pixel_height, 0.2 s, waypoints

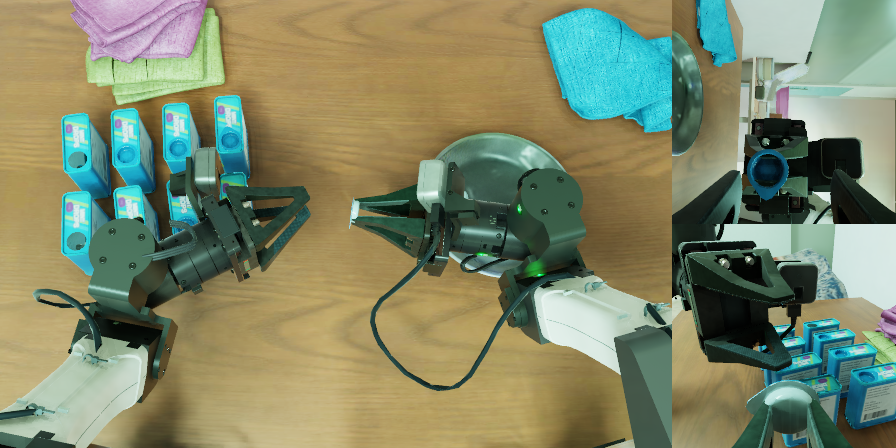R 47 707 259, -99 3 14, 14 0 99, 16. L -24 694 261, 88 2 48, 1 -100 1, 43. Camera 915, 2 94 33, 100 -2 0

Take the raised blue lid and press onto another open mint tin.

R360210221505496502493 L300208222499498499501
